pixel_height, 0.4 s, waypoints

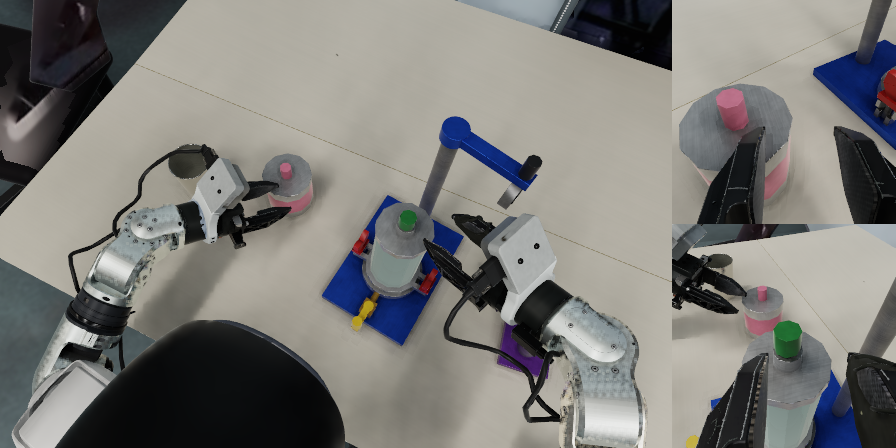R 115 478 198, -61 30 74, 76 -4 65, 38. L -81 604 302, 84 33 44, 47 -2 -88, 35. Camera 697, 0 92 40, 100 0 0

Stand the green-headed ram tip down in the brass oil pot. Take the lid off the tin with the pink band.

R438236208493497498501 L267184096500495501501
